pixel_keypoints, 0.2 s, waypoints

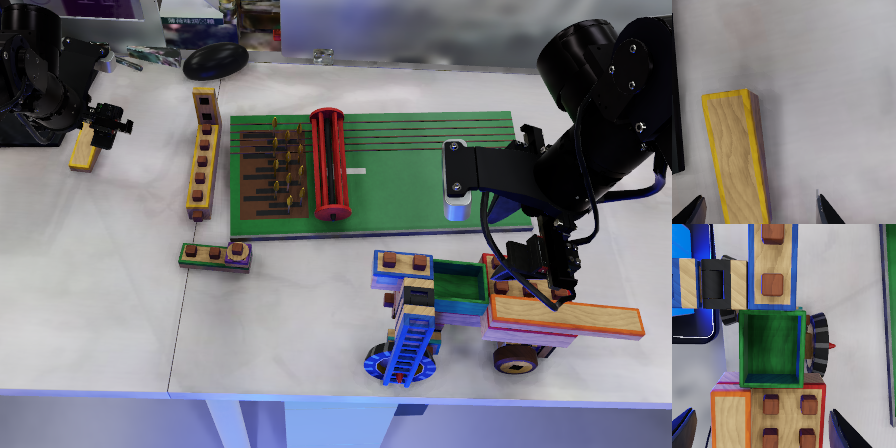R 161 20 577, -33 53 78, 7 -81 58, 64. L -356 -136 844, -3 11 99, 97 26 0, 53. Camera 700, 5 -57 -82

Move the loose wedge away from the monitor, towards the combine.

R741421500666588498658476502 L200314514268356511217347513
